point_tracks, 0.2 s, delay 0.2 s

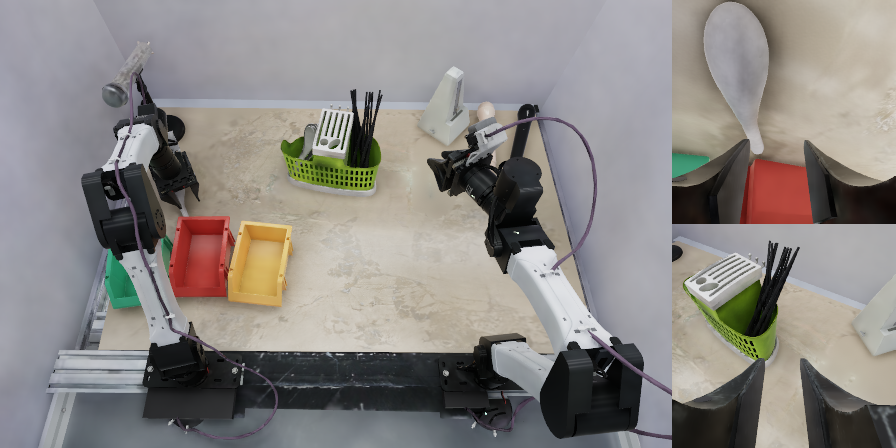R 205 -131 858, -50 -71 49, 87 -44 24, 30. L -374 -64 1083, 2 38 92, 91 -40 14, 42. Camera 975, 0 -47 -88
0: (479.5, 199.4, 0.799)
1: (429.2, 163.0, 0.852)
2: (449.7, 152.8, 0.864)
10: (168.7, 175.1, 0.972)
11: (198.6, 193.6, 1.087)
12: (175.0, 203.2, 1.078)

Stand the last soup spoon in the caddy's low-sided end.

0: (479.5, 199.5, 0.799)
1: (429.2, 163.0, 0.852)
2: (449.8, 152.8, 0.864)
10: (167.0, 179.0, 0.980)
11: (194.1, 197.8, 1.097)
12: (170.8, 206.9, 1.085)
